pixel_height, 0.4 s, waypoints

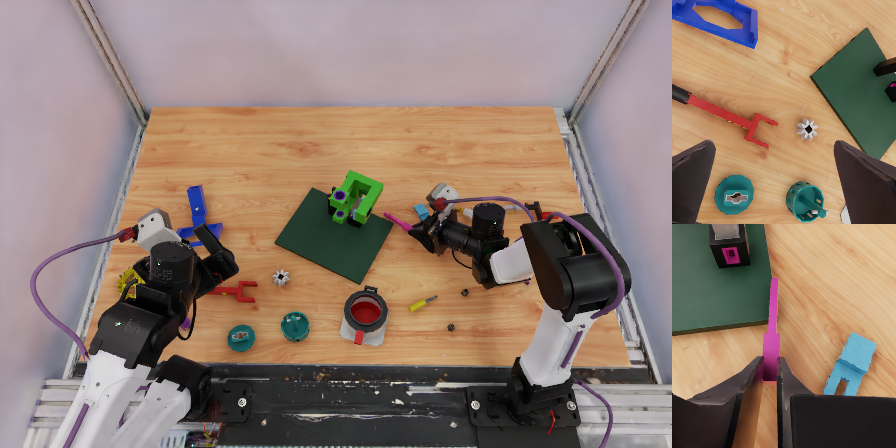R 158 911 536, -75 31 59, 61 -1 79, 12. L -247 765 380, -7 57 82, 87 -37 33, 88. Camera 954, -2 86 52, 100 2 0

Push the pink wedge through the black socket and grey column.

R400235034501481505488
